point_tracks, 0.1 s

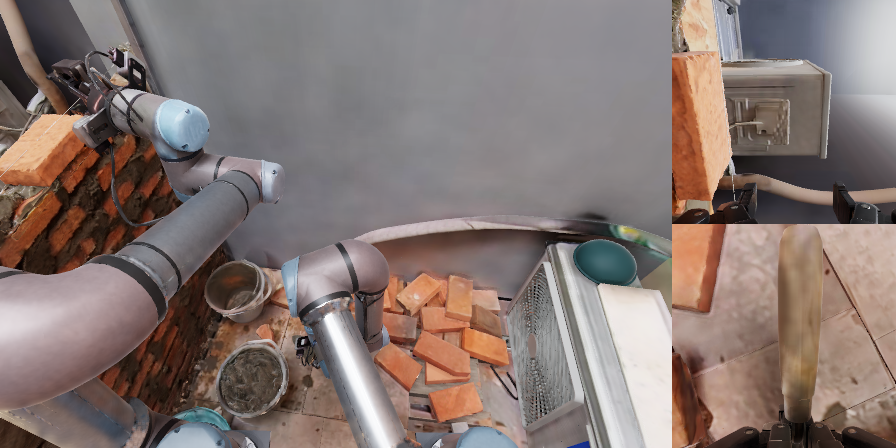R -30 498 1305, 9 65 75, -57 66 -50, 11. L -515 -252 679, -89 -31 33, -6 -63 -77, 65. Camera 1493, -3 -63 -78
0: (323.9, 346.5, 1.215)
1: (330.2, 355.8, 1.313)
2: (325.4, 362.9, 1.298)
10: (109.7, 105.0, 0.640)
11: (51.8, 70.8, 0.646)
12: (80.3, 111.6, 0.711)

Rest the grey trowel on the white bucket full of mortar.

0: (313.1, 342.6, 1.152)
1: (319.5, 354.1, 1.247)
2: (316.0, 359.0, 1.237)
10: (109.8, 105.1, 0.640)
11: (51.9, 70.9, 0.646)
12: (80.4, 111.6, 0.711)
